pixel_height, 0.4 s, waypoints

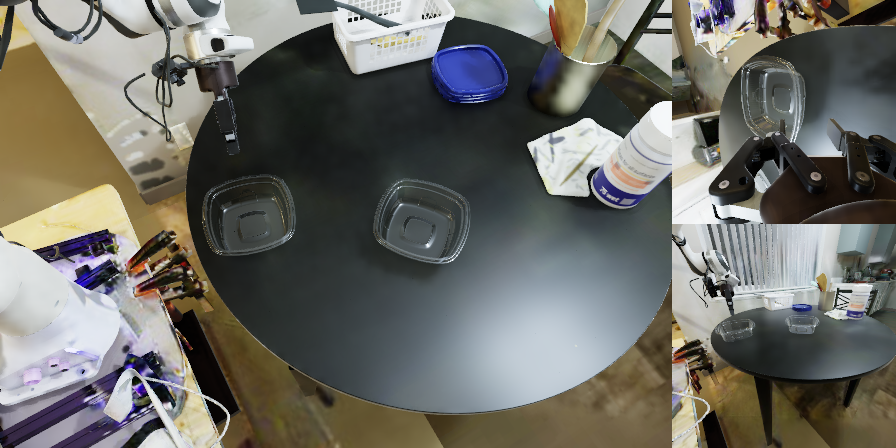R -212 681 575, 16 72 -67, -19 69 70, 57. Camera 780, -1 86 50, 100 1 0

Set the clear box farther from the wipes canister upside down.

R242180055498501498499
